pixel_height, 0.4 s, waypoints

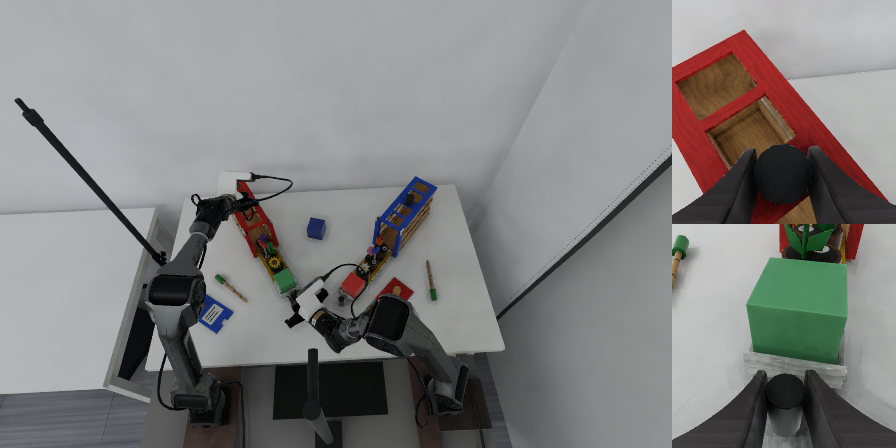R -142 1002 415, -62 42 66, 73 0 68, 18. L -310 872 684, 4 71 70, 100 0 -5, 26. Camera 1032, -2 83 56, 100 2 0

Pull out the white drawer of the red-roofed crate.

R298306023499499499482 L241200160500500500474
